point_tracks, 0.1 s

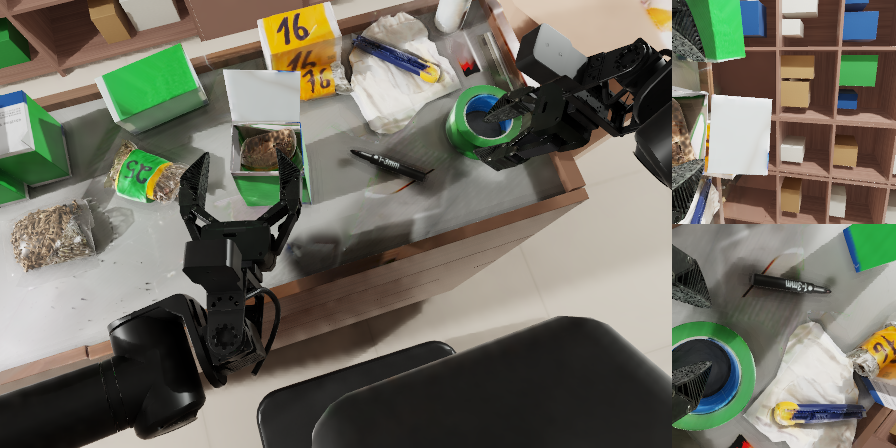R 219 -129 754, -47 7 88, 33 -91 25, 51. L -119 -102 649, -4 -93 36, 100 -6 -4, 86. Camera 745, 0 -27 -96
0: (551.0, 116.7, 0.649)
1: (476.7, 158.3, 0.745)
2: (489.2, 116.8, 0.763)
10: (240.5, 232.1, 0.606)
11: (284.5, 141.5, 0.647)
12: (202.2, 146.6, 0.651)

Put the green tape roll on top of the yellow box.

0: (538.1, 126.3, 0.673)
1: (467.7, 165.9, 0.769)
2: (479.7, 126.1, 0.787)
10: (199.3, 265.7, 0.588)
11: (251.5, 170.3, 0.627)
12: (160.6, 175.1, 0.633)
